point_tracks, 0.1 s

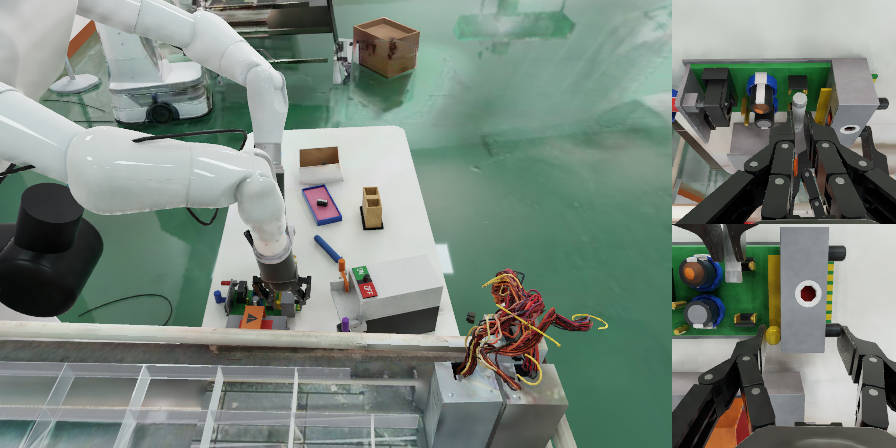R -106 179 1095, 5 58 82, 100 -1 -5, 54. L -150 119 1130, 0 99 14, 100 1 -2, 8. Camera 876, -1 -77 -64
0: (280.7, 278.3, 0.997)
1: (271.6, 304.5, 1.097)
2: (304.6, 304.6, 1.093)
10: (269.6, 224.0, 1.113)
11: (276.6, 275.8, 1.130)
12: (264.3, 275.7, 1.130)

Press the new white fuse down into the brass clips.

0: (280.8, 278.4, 0.997)
1: (274.4, 304.6, 1.096)
2: (301.9, 304.7, 1.093)
10: (269.2, 229.1, 1.106)
11: (274.7, 281.2, 1.122)
12: (266.0, 281.1, 1.123)
